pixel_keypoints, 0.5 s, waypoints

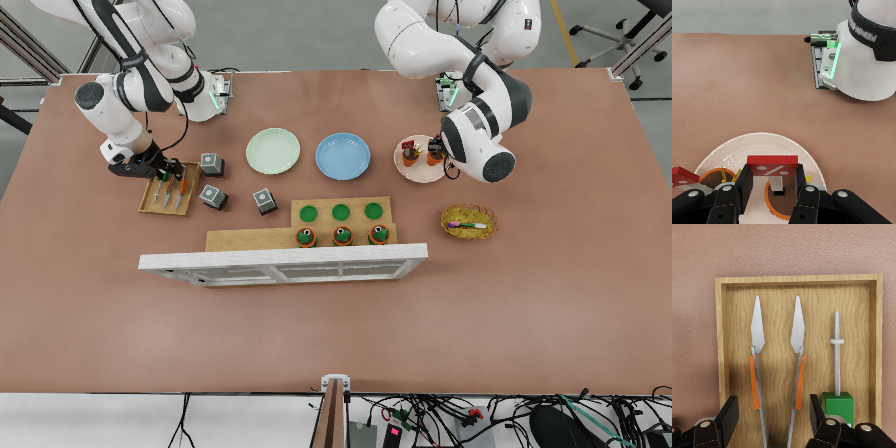R -571 -162 991, 1 41 91, -100 -8 5, 62. L 341 -266 924, 0 -42 91, 100 -2 -1, 39. Camera 935, -2 -33 -94

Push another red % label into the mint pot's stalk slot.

R315398500 L618390510612380509597380509
